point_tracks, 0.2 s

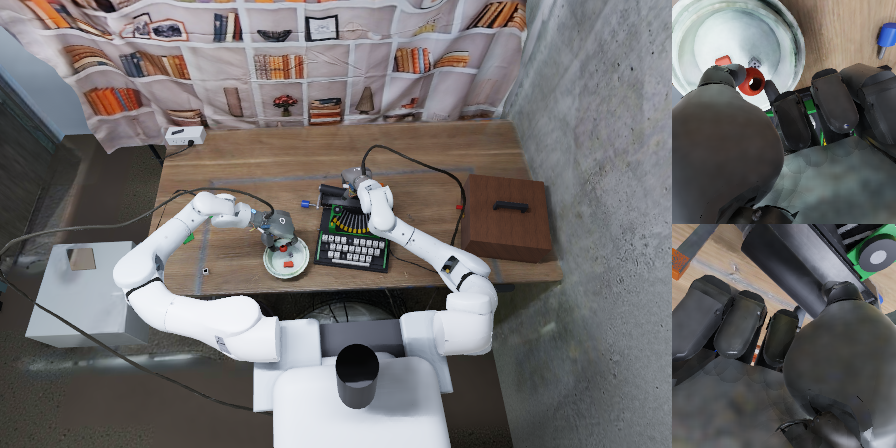R 31 -111 1420, -11 45 88, -13 88 -46, 26, tips -47 -147 233, -47 -183 233, -14 -138 140, 5 -143 133, 20 -150 124. L -182 76 1369, -18 46 87, 83 -41 39, 22, tips -64 152 219, -64 184 220, -32 150 130, -9 154 129, 2 168 111. Camera 1332, -1 -47 -88
0: (349.7, 172.9, 1.314)
1: (345.6, 186.6, 1.431)
2: (344.0, 197.8, 1.409)
3: (-0.047, -0.147, 0.233)
4: (-0.047, -0.183, 0.233)
5: (-0.014, -0.138, 0.140)
6: (0.005, -0.143, 0.133)
7: (0.020, -0.150, 0.124)
10: (284.6, 230.6, 1.264)
11: (287.5, 243.8, 1.377)
12: (276.6, 249.2, 1.360)
13: (-0.064, 0.152, 0.219)
14: (-0.064, 0.184, 0.220)
15: (-0.032, 0.150, 0.130)
16: (-0.009, 0.154, 0.129)
17: (0.002, 0.168, 0.111)

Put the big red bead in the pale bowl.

0: (349.5, 175.0, 1.322)
1: (345.3, 189.5, 1.437)
2: (344.0, 199.1, 1.419)
3: (-0.047, -0.146, 0.233)
4: (-0.047, -0.184, 0.234)
10: (283.0, 237.0, 1.288)
11: (285.1, 251.0, 1.398)
12: (276.0, 255.6, 1.383)
